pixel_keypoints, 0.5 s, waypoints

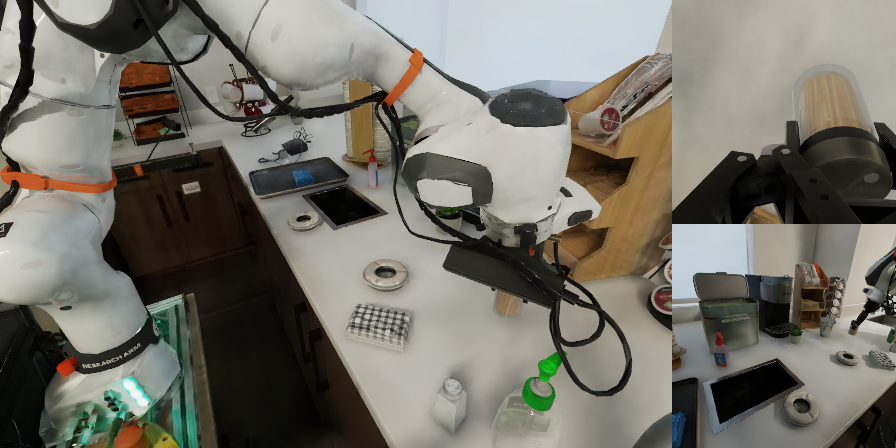R 297 111 556, 32 67 67, -73 -27 62, 47. Camera 484, -9 -87 -49

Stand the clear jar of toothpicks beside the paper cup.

R734512541725579572708574518
